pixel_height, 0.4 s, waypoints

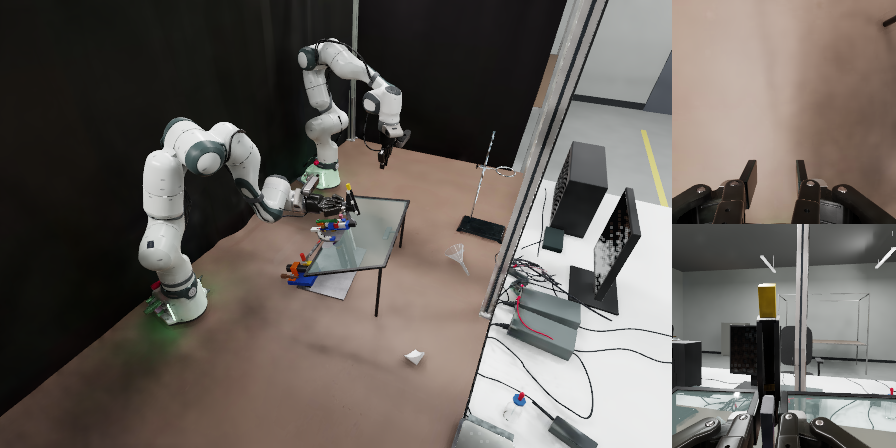R 52 809 1199, 95 -7 -29, -29 -1 -96, 16. L 224 841 1601, -4 100 3, -45 1 -89, 36. Camera 1122, 0 60 80, 100 0 0

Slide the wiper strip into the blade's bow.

R349209307500499500484 L384165282500500500499
